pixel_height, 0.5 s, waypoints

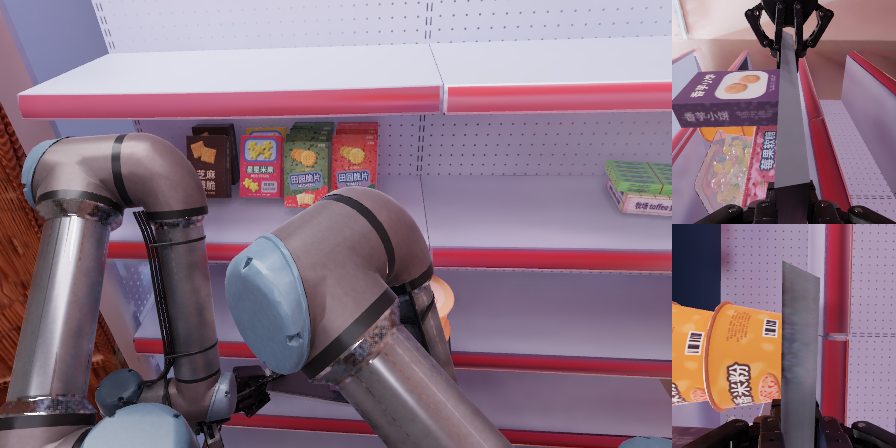R 77 742 517, 6 -2 100, 1 100 2, 23. L -151 742 578, 90 -2 44, 1 100 3, 23. Camera 790, -3 55 84, 100 5 0

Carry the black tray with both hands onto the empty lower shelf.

R389374041499492500477 L279360041500488500477
